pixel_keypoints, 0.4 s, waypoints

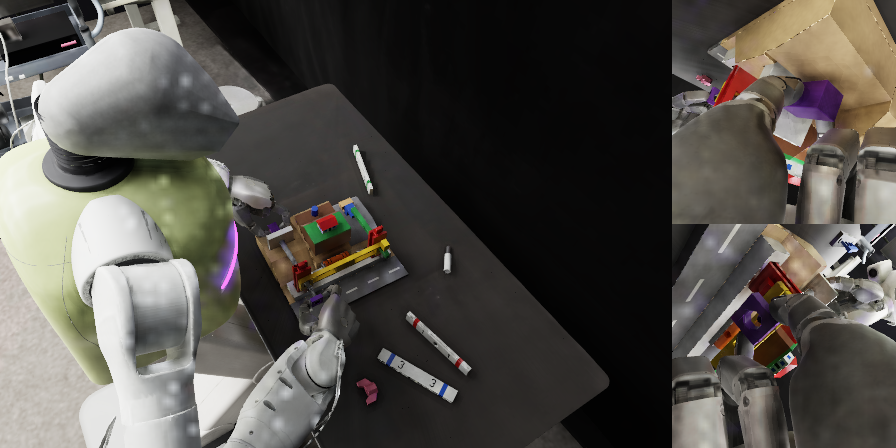R -42 167 1063, -35 -12 93, -88 38 -28, 26, tips -41 -76 199, -38 -108 198, -20 -74 103, 1 -77 96, 20 -84 87. L -148 18 1182, 38 79 49, 80 -54 25, 20, tips -43 78 197, -42 107 198, -20 74 102, 0 76 96, 18 82 86. Camera 1023, 0 -60 -80

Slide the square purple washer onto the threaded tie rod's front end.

R499633504483605500476612507 L417451500443507498436515502t500500500i500500500
